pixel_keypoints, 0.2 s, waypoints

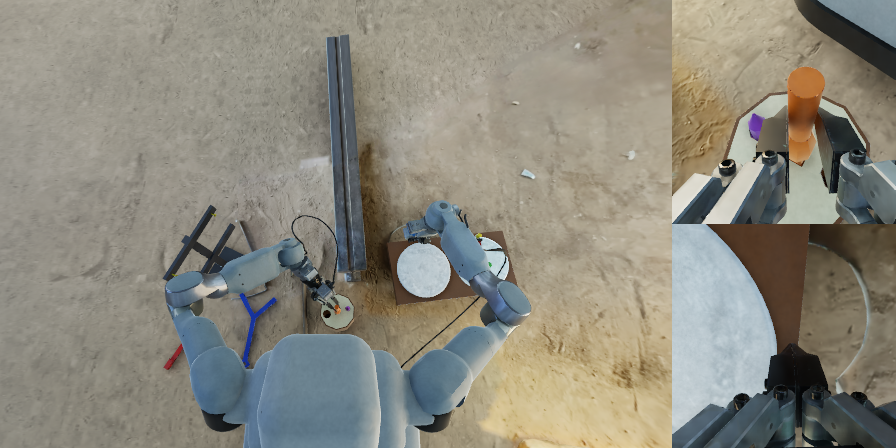R 330 65 1409, -5 31 95, -20 -93 30, 0. L 4 318 1280, 55 74 39, -71 66 -25, 16. Camera 1516, -1 -36 -93

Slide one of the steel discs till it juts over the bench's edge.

R588511500 L483594505499629506502623503
